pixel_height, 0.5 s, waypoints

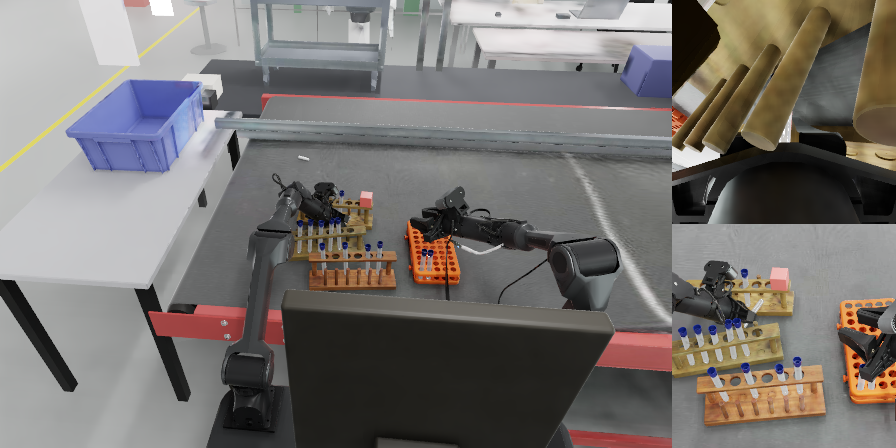R 221 725 931, -70 30 64, -67 0 -74, 31. L 16 903 1114, 60 75 28, -73 37 58, 11. Camera 927, 0 63 78, 100 0 0

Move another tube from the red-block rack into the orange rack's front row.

R422218203500500500501 L339222043497487503489
